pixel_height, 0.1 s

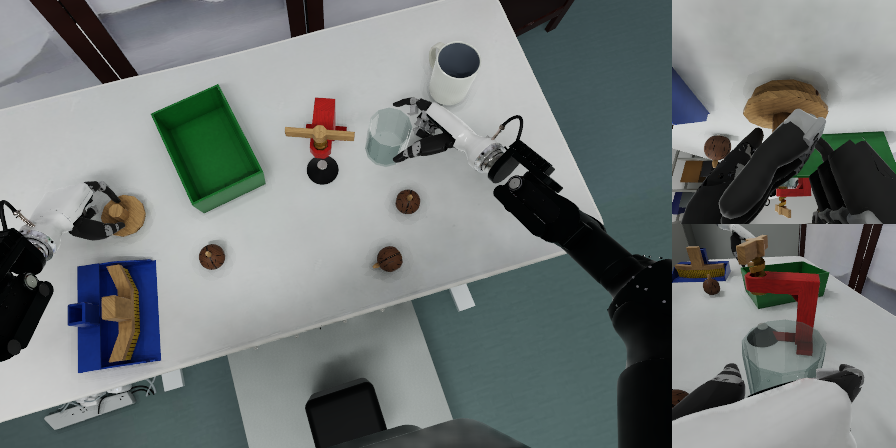R 106 746 381, -94 34 -4, -5 -1 100, 90, tips -18 115 191, -9 204 182, -25 143 149, -46 147 143, -68 151 138. L -390 773 239, 62 76 17, -27 1 96, 40, tips 44 113 189, 44 189 193, 49 130 148, 69 135 140, 89 138 129. Camera 810, 0 96 27, 100 0 0

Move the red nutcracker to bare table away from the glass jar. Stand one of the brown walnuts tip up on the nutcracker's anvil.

R410133065500501500505t500501500i500499500 L111212060500502499509t500500500i500501500
